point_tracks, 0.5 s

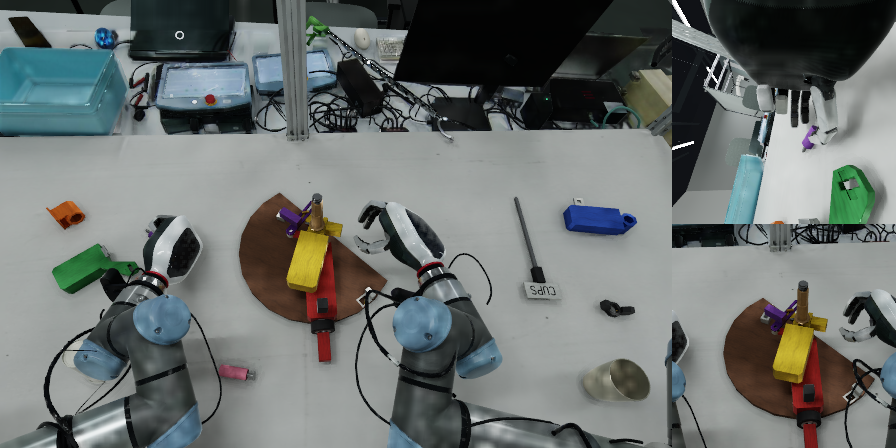R 56 12 828, -91 -2 41, 23 -85 47, 35, tips -29 110 191, -30 160 192, -52 159 185, -19 106 114, -62 116 85. L -419 35 901, -46 20 86, -54 71 -45, 35, tips -66 -103 177, -64 -158 180, -84 -159 173, -37 -102 119, -79 -117 77. Camera 844, 5 -50 -86
0: (415.0, 231.1, 0.779)
1: (358.7, 240.4, 0.815)
2: (363.6, 219.1, 0.841)
3: (-0.029, 0.110, 0.191)
4: (-0.030, 0.160, 0.192)
5: (-0.052, 0.159, 0.185)
6: (-0.019, 0.106, 0.114)
7: (-0.062, 0.116, 0.085)
10: (166.7, 229.5, 0.797)
11: (154.8, 246.9, 0.889)
12: (171.6, 230.4, 0.913)
13: (-0.066, -0.103, 0.177)
14: (-0.064, -0.158, 0.180)
15: (-0.084, -0.159, 0.173)
16: (-0.037, -0.102, 0.119)
17: (-0.079, -0.117, 0.077)

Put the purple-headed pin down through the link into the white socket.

0: (415.1, 231.2, 0.779)
1: (358.6, 241.4, 0.814)
2: (363.9, 218.2, 0.843)
3: (-0.029, 0.111, 0.190)
6: (-0.018, 0.106, 0.114)
10: (166.5, 230.0, 0.802)
11: (153.4, 248.4, 0.892)
12: (172.4, 229.8, 0.920)
13: (-0.066, -0.104, 0.177)
